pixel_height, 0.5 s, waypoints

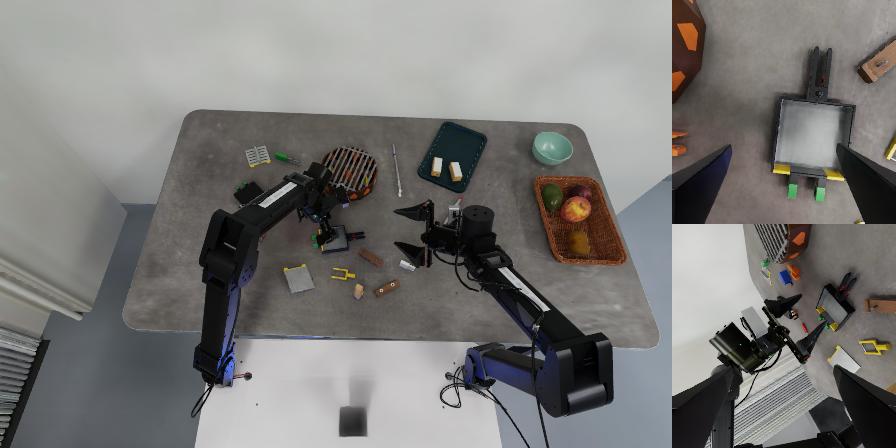R 164 786 432, -81 36 46, 10 86 -49, 87. L -6 928 518, 31 94 11, 28 2 -96, 86. Camera 979, 2 87 49, 100 -2 0

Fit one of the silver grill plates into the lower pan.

R399229192500500500501 L319208053506469502497
